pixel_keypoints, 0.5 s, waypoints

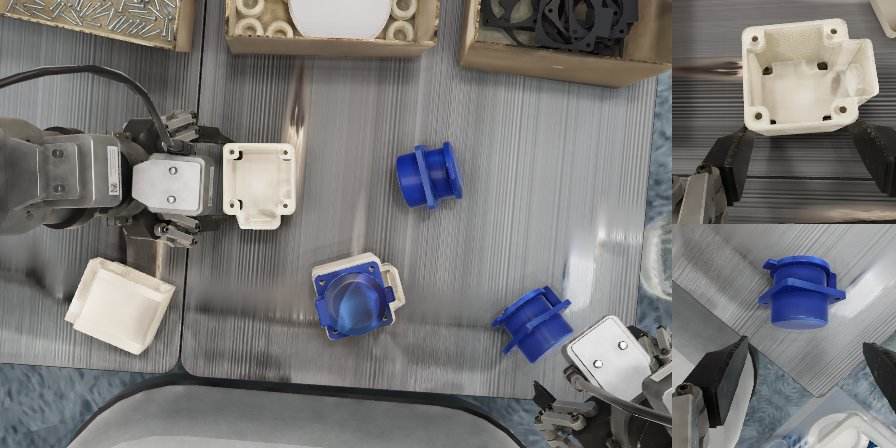R 200 115 625, -8 -12 99, 80 -60 -1, 75. L -98 -40 668, 47 -5 88, -1 100 6, 60. Camera 712, 4 3 -100

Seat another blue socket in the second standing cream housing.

R808783500691758500786651500 L296435504392516504392355503
